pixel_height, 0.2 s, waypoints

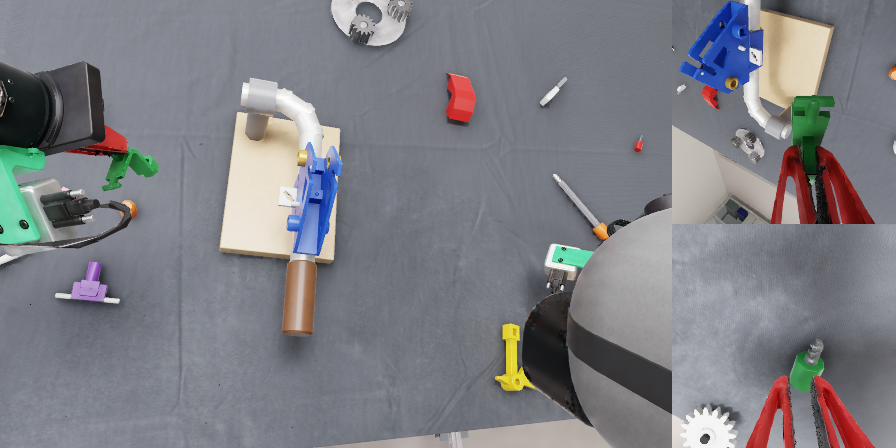R 549 652 143, 19 97 -16, 47 5 88, 10. L -93 397 198, 48 84 24, -86 51 -7, 6. Camera 700, 22 92 33, 97 -24 0

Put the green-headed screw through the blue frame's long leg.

R589305047504503505526 L108142303500500500494
